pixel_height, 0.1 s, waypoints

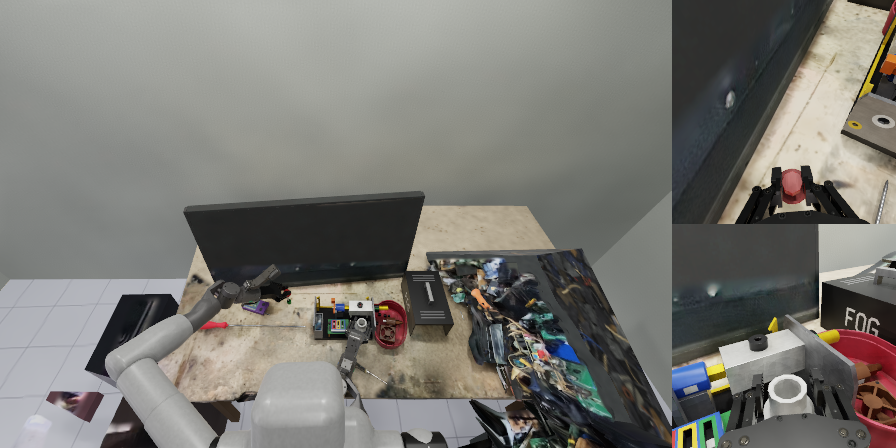R 108 1064 516, 37 3 93, 93 0 -37, 45. L -187 1049 642, 68 58 44, 54 0 -84, 19. Camera 1149, 1 72 70, 100 -1 0

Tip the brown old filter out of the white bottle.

R362323080500500500455 L287291097500500500481
